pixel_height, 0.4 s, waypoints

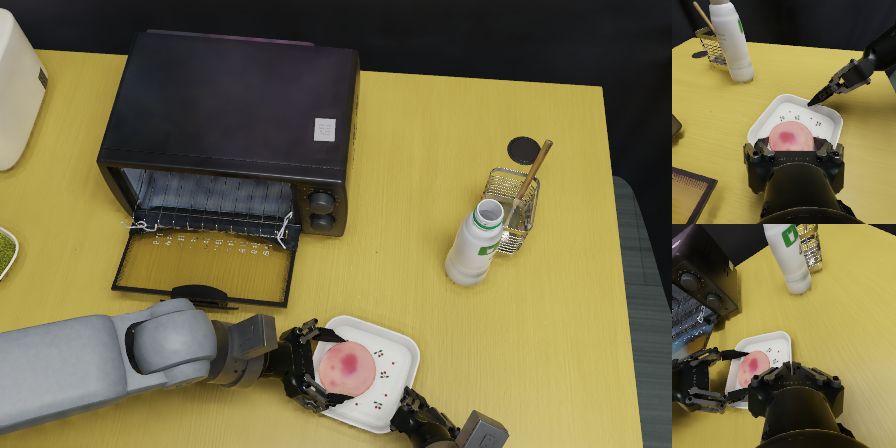R 104 974 227, -10 75 65, 86 39 -32, 4. L 16 984 260, 70 70 10, 13 0 -99, 82. Camera 995, 0 89 45, 100 0 0

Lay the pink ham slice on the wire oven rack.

R409391021500500500496 L345362053500499501491
